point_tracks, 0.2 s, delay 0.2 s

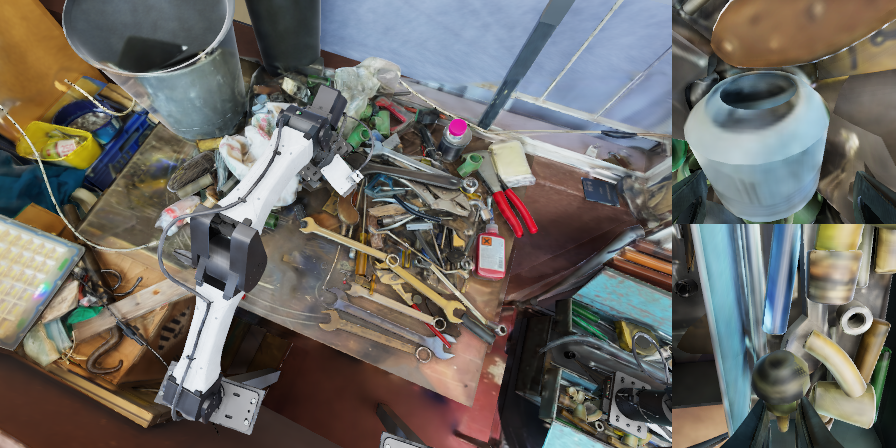R 578 387 709, 3 41 91, -45 82 -36, 17. L -20 -142 788, 14 9 99, -71 71 3, 78. Camera 753, -1 -37 -93
0: (644.6, 405.5, 0.600)
1: (599.8, 391.4, 0.715)
2: (597.2, 408.4, 0.702)
10: (318.5, 150.5, 0.669)
11: (313.8, 180.4, 0.789)
12: (342.1, 151.9, 0.786)

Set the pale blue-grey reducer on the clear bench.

0: (634.0, 403.3, 0.621)
1: (592.7, 393.3, 0.734)
2: (591.2, 402.3, 0.727)
10: (321.4, 152.2, 0.687)
11: (316.9, 181.0, 0.807)
12: (344.5, 152.5, 0.803)
